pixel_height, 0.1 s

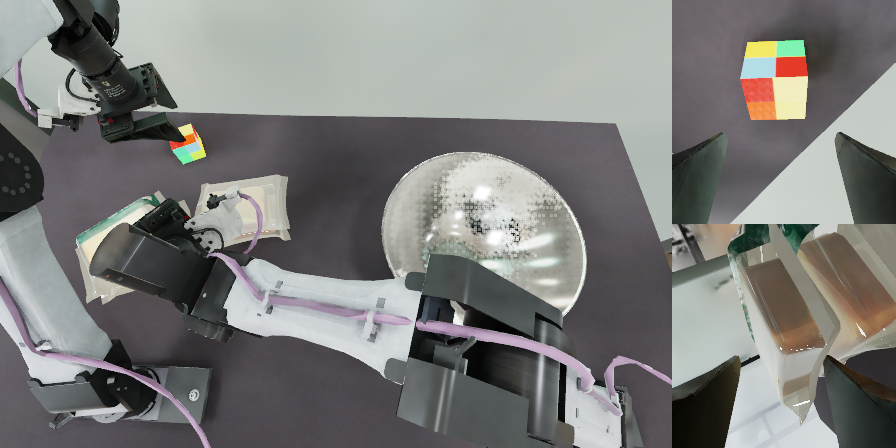R -312 454 155, -66 49 57, 32 87 -38, 62. L -317 473 410, 1 100 2, -36 -1 93, 82. Camera 561, -2 92 39, 100 2 0

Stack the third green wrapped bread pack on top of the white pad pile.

R132258134501490496501 L172121089500500500501
